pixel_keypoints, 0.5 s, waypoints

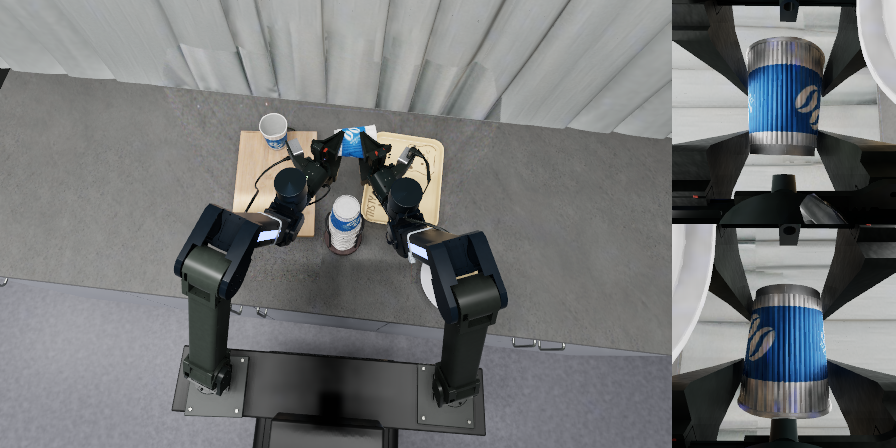R 59 -180 856, -44 -85 29, 1 -33 -94, 71. L 11 -185 856, 57 -77 28, -1 34 94, 59. Camera 1002, 1 -33 -94

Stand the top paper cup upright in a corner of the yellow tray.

R555447499528397497529368505 L471442497502401511502365483
